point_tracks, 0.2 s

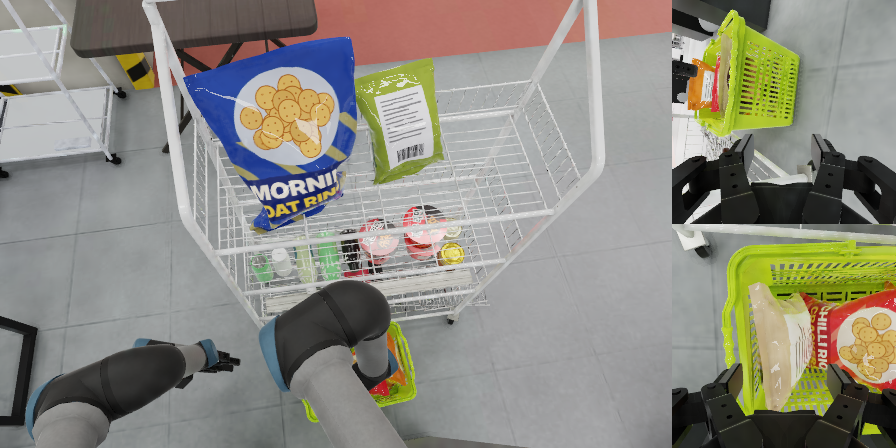R -57 460 1328, 4 42 91, 98 -18 5, 73. L -336 455 1388, 84 29 45, -54 55 64, 50. Camera 1651, 1 -42 -91
0: (314.5, 368.5, 1.219)
1: (302.8, 376.0, 1.326)
2: (332.5, 370.0, 1.330)
10: (195.0, 359.4, 1.333)
11: (227.8, 368.7, 1.410)
12: (236.1, 361.2, 1.365)

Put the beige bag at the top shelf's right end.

0: (314.7, 368.8, 1.223)
1: (304.6, 376.0, 1.330)
2: (330.2, 370.7, 1.335)
10: (195.0, 359.5, 1.333)
11: (227.8, 368.7, 1.410)
12: (236.0, 361.2, 1.366)
